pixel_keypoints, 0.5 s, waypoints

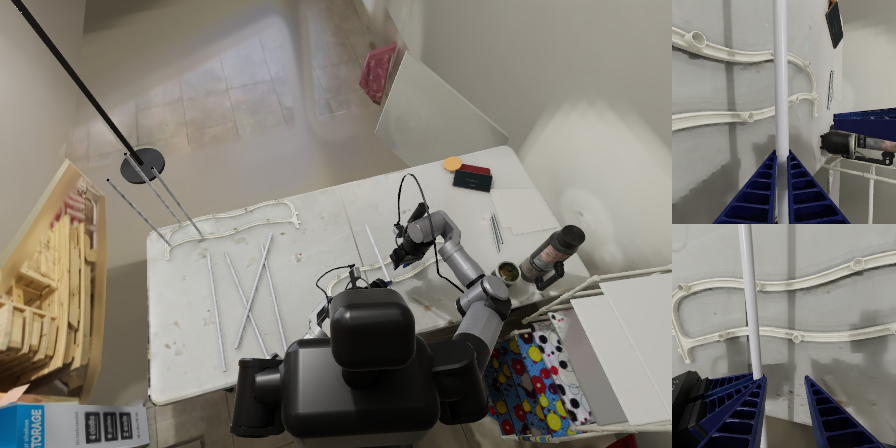R 232 157 1394, -23 48 85, 92 -17 34, 37. L 198 217 1411, 66 -28 69, 48 -55 -68, 11. Camera 1447, -2 -47 -88

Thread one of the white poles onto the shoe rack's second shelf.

R576544499557565501569562498 L539607504559584505556588499
